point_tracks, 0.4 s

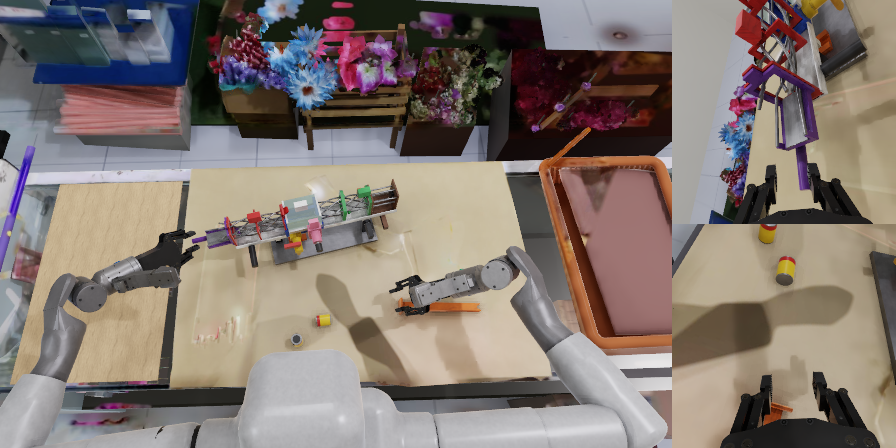R 147 180 1063, -75 31 58, -29 -95 13, 38. L -348 42 1081, 67 -39 63, 17 91 38, 30. Camera 1125, -1 -40 -92
0: (442.7, 288.4, 0.993)
1: (401.6, 311.8, 1.059)
2: (394.0, 288.0, 1.066)
10: (145.8, 263.5, 1.005)
11: (195.3, 250.4, 1.091)
12: (189.1, 231.8, 1.072)

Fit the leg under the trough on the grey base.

0: (449.7, 289.6, 0.990)
1: (407.9, 312.9, 1.056)
2: (400.6, 288.6, 1.065)
10: (145.9, 263.5, 1.005)
11: (195.3, 250.3, 1.091)
12: (189.2, 231.9, 1.072)
